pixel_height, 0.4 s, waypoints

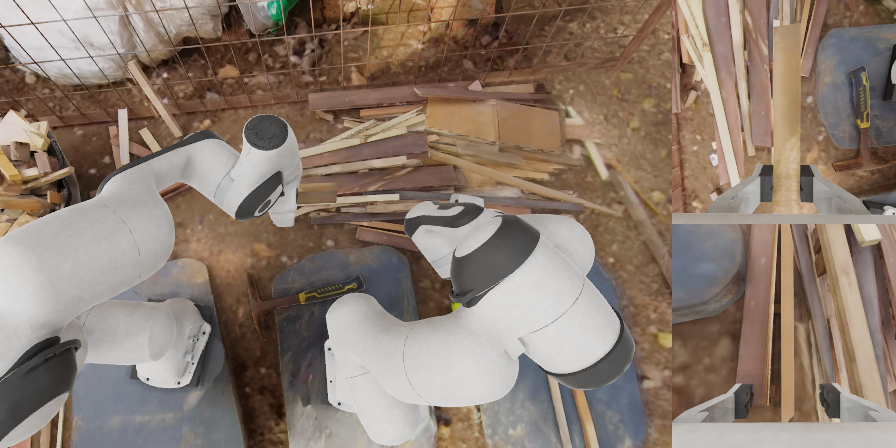R 304 1030 212, -7 98 16, 14 -15 98, 58. L -112 842 279, -1 100 0, 4 0 -100, 20. Camera 1098, 0 97 23, 100 0 0

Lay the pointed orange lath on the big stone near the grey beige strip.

R463241050507507498499 L287189257500500500480
